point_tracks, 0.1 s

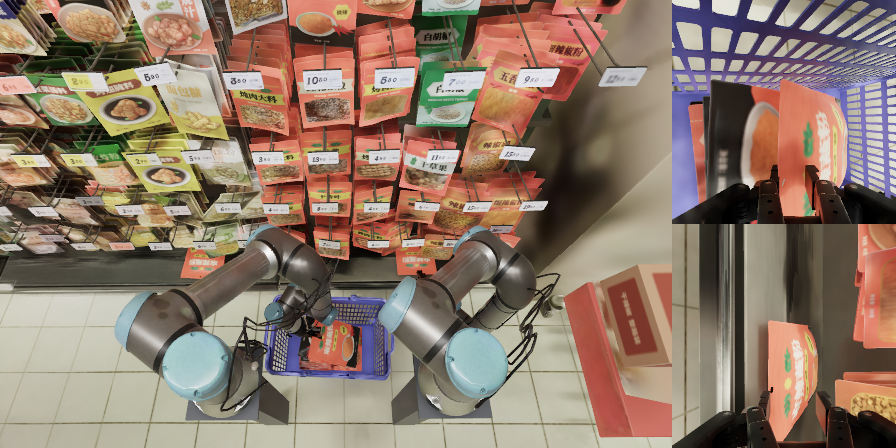R 362 229 1730, 0 -59 81, -2 -81 -59, 48. L -81 475 1682, 49 49 72, 86 -15 -48, 27. Camera 1857, -2 -50 -87
0: (424.2, 297.0, 1.633)
1: (418.4, 282.3, 1.750)
2: (419.9, 270.9, 1.710)
10: (301.3, 327.8, 1.595)
11: (321.7, 336.2, 1.670)
12: (312.3, 336.3, 1.693)

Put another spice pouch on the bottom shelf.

0: (424.2, 296.9, 1.633)
1: (418.3, 282.4, 1.750)
2: (419.9, 270.9, 1.710)
10: (303.7, 324.5, 1.554)
11: (321.7, 333.3, 1.636)
12: (317.6, 333.4, 1.645)
